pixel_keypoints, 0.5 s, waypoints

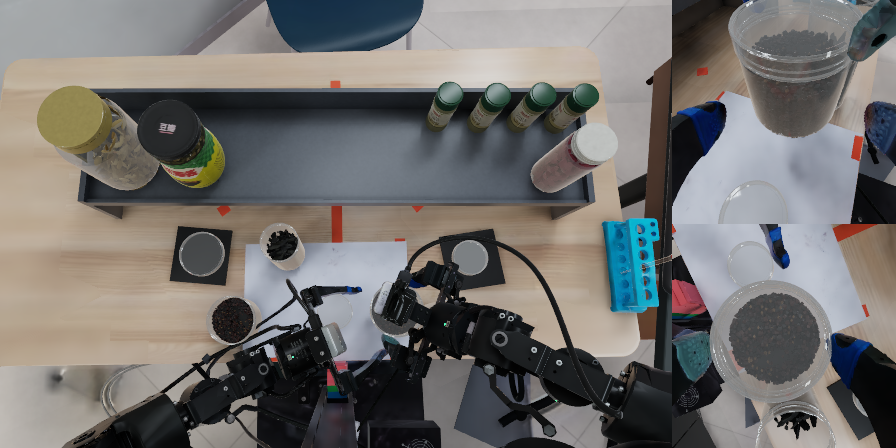R 91 128 691, -45 -1 89, 38 -91 18, 78. L 56 151 729, 90 -32 29, 38 91 -18, 94. Camera 848, -1 -20 -98

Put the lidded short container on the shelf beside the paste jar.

R609639461544656469565575466 L432671425525680436493567437
